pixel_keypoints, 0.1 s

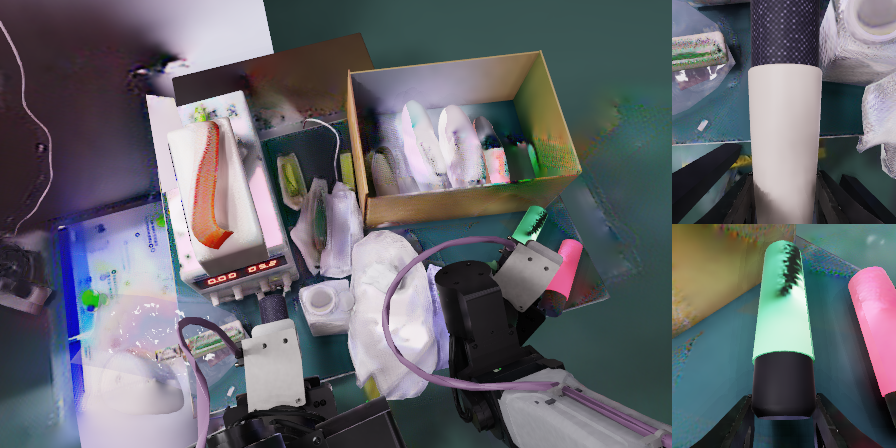R 228 69 642, 44 -41 80, 84 51 -20, 29. L -54 188 522, -7 -5 100, 97 -22 6, 30. Camera 660, -3 -36 -93

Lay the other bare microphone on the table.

R653666510666585502679597509 L447838500461750498443757502
